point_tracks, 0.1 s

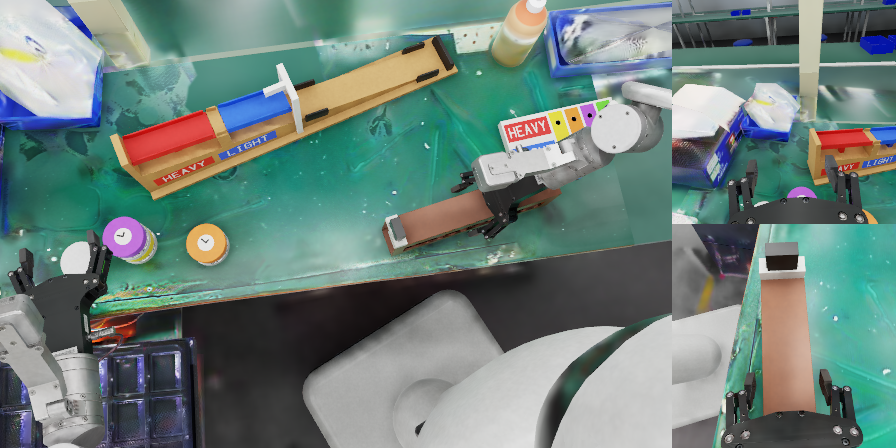R 207 -24 912, -61 37 70, -31 -93 21, 67. L -321 33 690, -28 -84 46, 96 -28 9, 71. Camera 948, 0 -22 -97
0: (536.2, 175.6, 0.828)
1: (480.5, 234.8, 0.903)
2: (460.1, 183.2, 0.921)
10: (68.3, 348.9, 0.635)
11: (98.9, 241.3, 0.693)
12: (21.4, 263.1, 0.686)

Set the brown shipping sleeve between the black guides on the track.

0: (533.8, 177.3, 0.832)
1: (478.0, 234.8, 0.908)
2: (458.9, 186.0, 0.925)
